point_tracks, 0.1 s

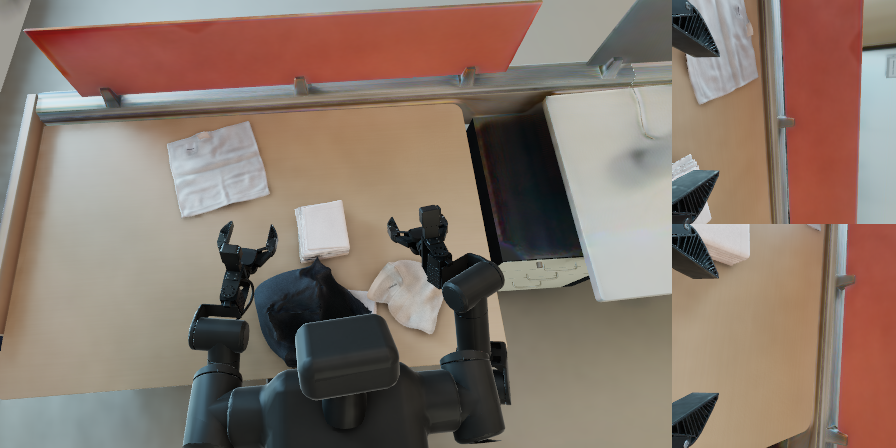R 214 -30 1203, -15 -53 84, 98 -18 7, 108. L -229 -11 1182, 11 -81 57, 99 9 -6, 108. Camera 1441, 0 -35 -94
0: (425.5, 236.8, 1.103)
1: (389.6, 217.5, 1.199)
2: (433.4, 209.4, 1.207)
10: (243.8, 256.9, 1.113)
11: (276.4, 222.0, 1.178)
12: (231.2, 217.9, 1.185)

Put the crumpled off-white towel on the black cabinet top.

0: (426.1, 239.3, 1.101)
1: (397.0, 218.6, 1.199)
2: (427.4, 213.5, 1.205)
